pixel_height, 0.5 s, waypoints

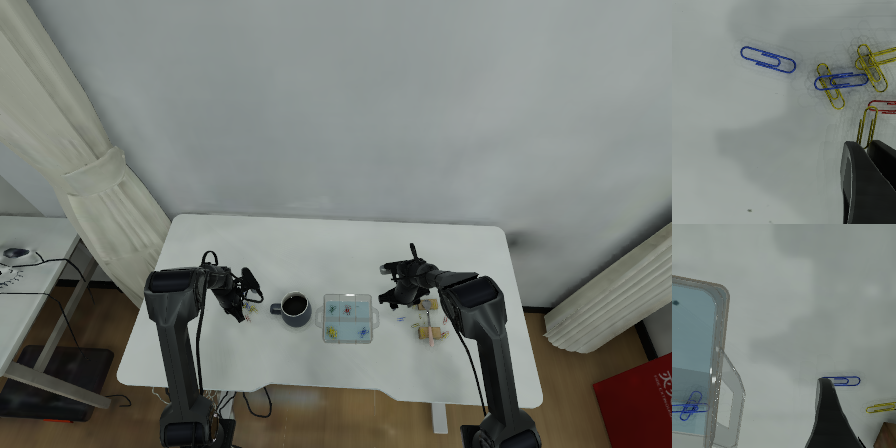R 183 1071 450, -1 100 1, 98 0 19, 40. L -312 1092 445, 0 100 1, 57 1 -82, 7. Camera 1135, -1 82 57, 100 1 0

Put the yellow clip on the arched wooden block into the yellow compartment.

R419317101497493499487 L236310046499500500493
